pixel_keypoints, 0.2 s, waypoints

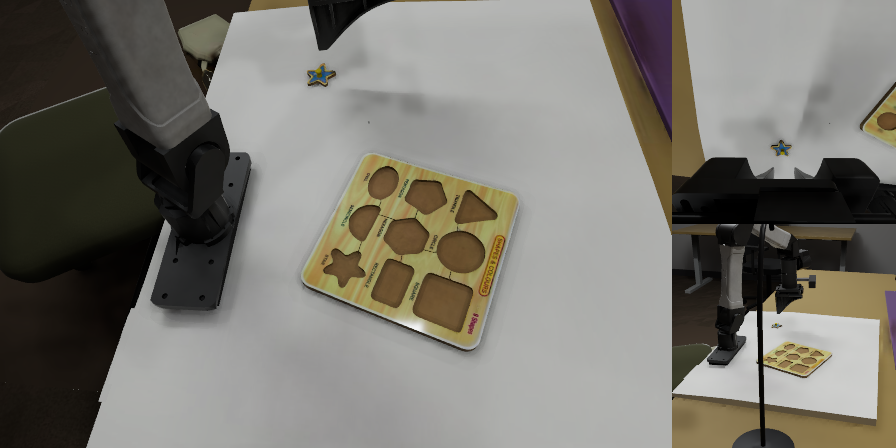R -18 -241 539, 12 50 86, 5 86 -51, 30. Camera 409, -9 -51 -86

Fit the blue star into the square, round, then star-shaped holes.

R468113536480219525481253529
